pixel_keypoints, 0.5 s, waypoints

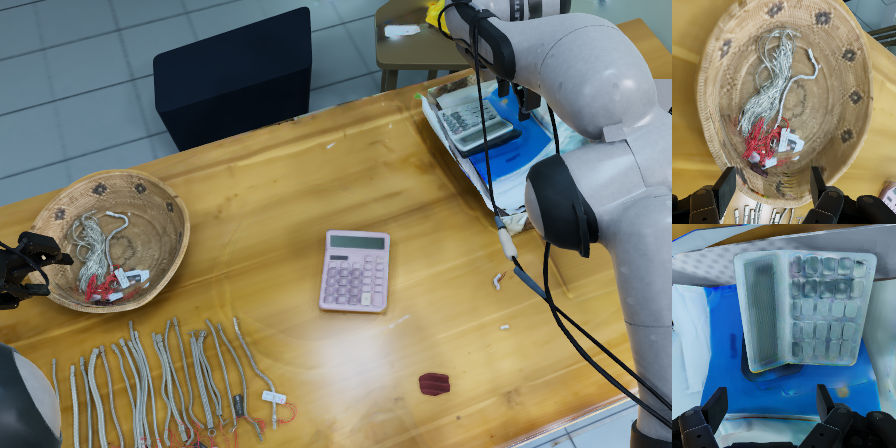R 342 -226 1214, 18 63 75, -30 -69 66, 78. L -449 82 1013, 43 12 89, 65 -73 -22, 66. Camera 1039, 0 -51 -86

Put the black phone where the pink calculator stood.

R676277526688375522663329525 L233566499309560503269610498
